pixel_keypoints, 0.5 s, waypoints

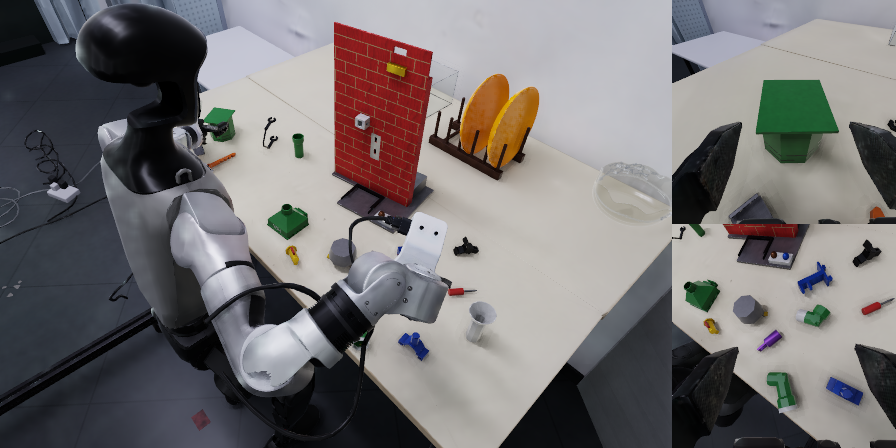R 95 68 660, 4 -5 100, 93 38 -1, 85. L -318 -263 1111, 25 -49 84, 97 18 -18, 80. Camera 683, 0 -70 -72

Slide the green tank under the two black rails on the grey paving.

R572589500530547500594586500 L360365531399348530367341528
